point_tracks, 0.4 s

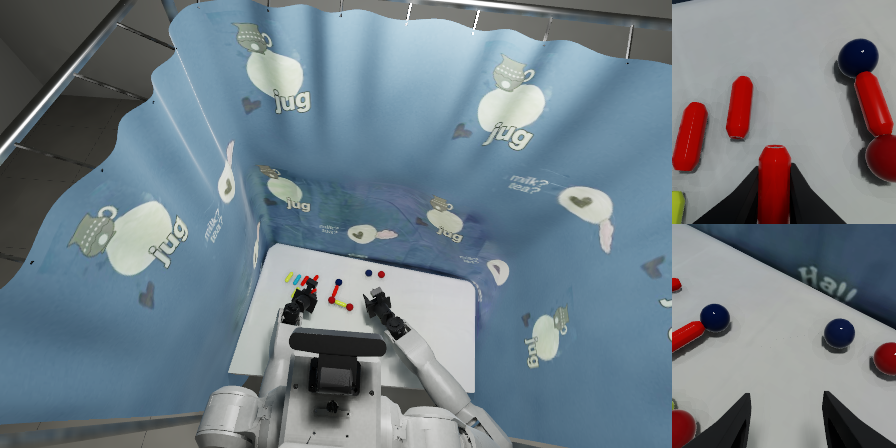R 142 298 1357, -39 -44 80, 90 -38 23, 45. L -100 300 1389, 34 -18 92, 86 45 -23, 18. Camera 1400, 2 -49 -87
0: (383.8, 312.9, 1.260)
1: (362.7, 297.3, 1.349)
2: (375.9, 290.8, 1.364)
10: (300.7, 304.3, 1.279)
11: (316.7, 295.1, 1.385)
12: (309.4, 290.7, 1.394)

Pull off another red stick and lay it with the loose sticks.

0: (376.9, 327.0, 1.258)
1: (355.2, 310.4, 1.342)
2: (368.6, 303.0, 1.358)
10: (301.1, 304.4, 1.279)
11: (315.7, 294.4, 1.386)
12: (311.0, 291.6, 1.392)
